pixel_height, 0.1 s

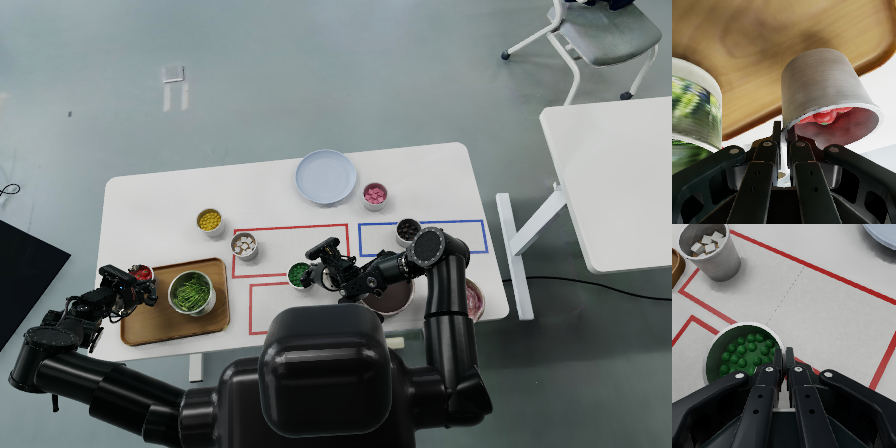R -87 1221 407, -40 82 42, 82 11 56, 7. L -533 1217 363, 17 82 55, -90 -11 43, 7. Camera 1313, -2 91 40, 100 2 0

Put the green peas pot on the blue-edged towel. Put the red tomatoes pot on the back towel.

R312267093500500501493 L149282098500500500493
